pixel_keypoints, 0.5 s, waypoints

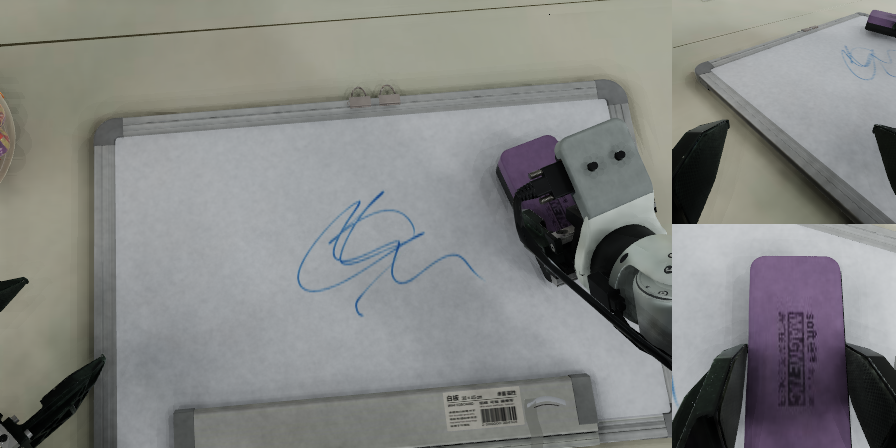R 171 -14 671, -23 -36 90, 93 -35 10, 48. L -203 75 615, 66 -60 45, 74 61 -28, 82. Camera 672, 0 -32 -95

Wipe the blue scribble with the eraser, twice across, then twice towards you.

R609610453551502465583492458 L105834500264724500173588500
